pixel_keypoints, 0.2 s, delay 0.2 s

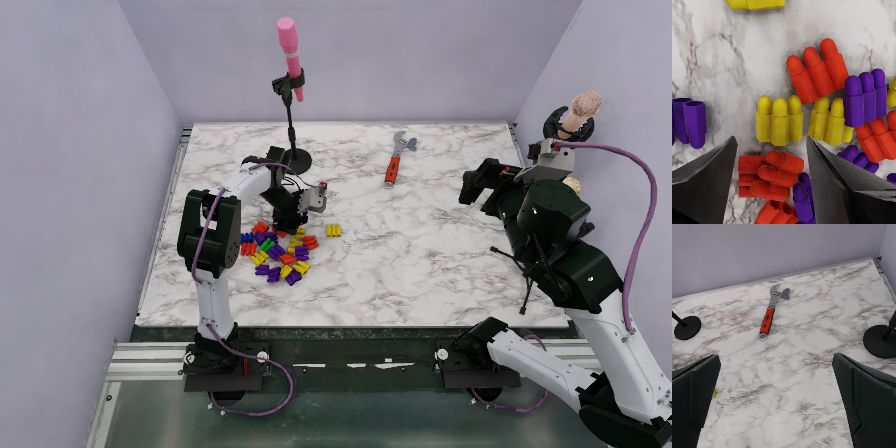R 289 -86 683, 3 -77 63, 98 14 13, 87. L -116 0 1049, 49 49 72, -7 84 -53, 51. Camera 947, 0 -51 -86

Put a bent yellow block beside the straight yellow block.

R671506500627424500680438500 L436468503459519501463485505
